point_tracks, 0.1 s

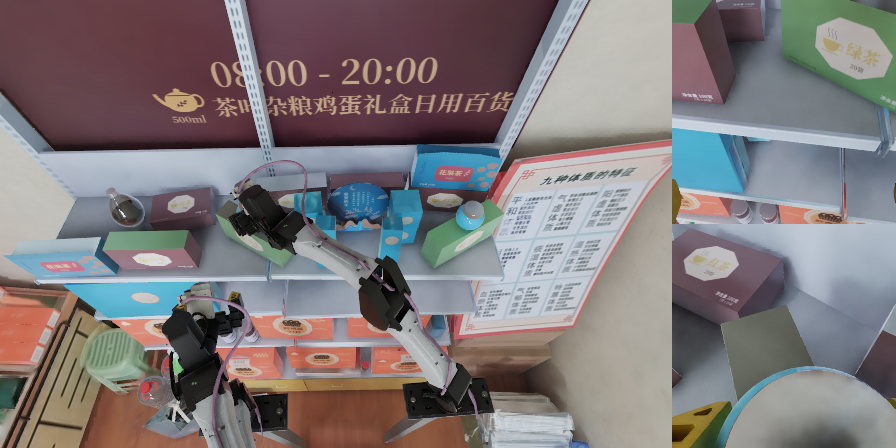R -237 -37 966, -55 -25 80, 76 -54 35, 67. L -298 183 864, -14 -50 85, 99 -15 8, 94. Camera 1244, -2 -56 -83
0: (265.3, 221.1, 0.870)
1: (234.1, 219.0, 0.951)
2: (261.5, 201.9, 0.981)
10: (203.7, 338.4, 0.761)
11: (236.1, 296.0, 0.868)
12: (188.2, 303.9, 0.859)

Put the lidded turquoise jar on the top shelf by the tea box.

0: (266.0, 224.9, 0.884)
1: (238.5, 221.0, 0.968)
2: (259.1, 207.9, 0.992)
10: (203.6, 338.4, 0.761)
11: (236.1, 296.0, 0.868)
12: (188.1, 303.9, 0.859)
